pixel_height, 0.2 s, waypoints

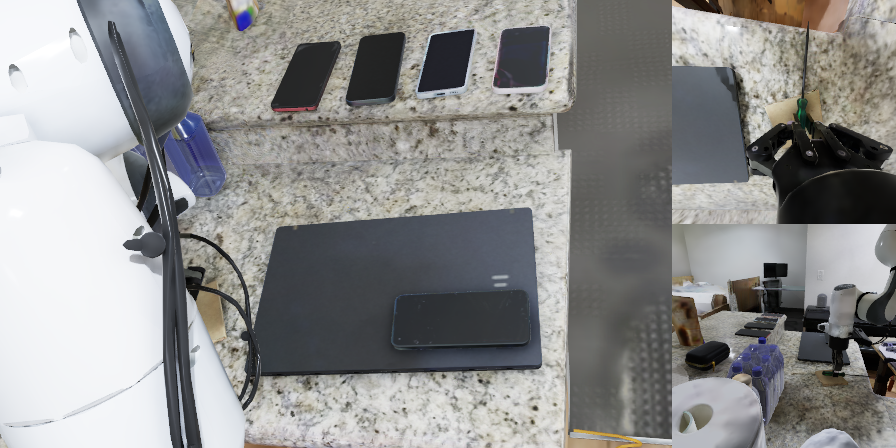R -406 758 640, -2 100 -1, -99 -2 11, 18. Camera 789, -17 69 70, 97 24 0

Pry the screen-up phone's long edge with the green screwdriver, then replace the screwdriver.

R181312023501502498483
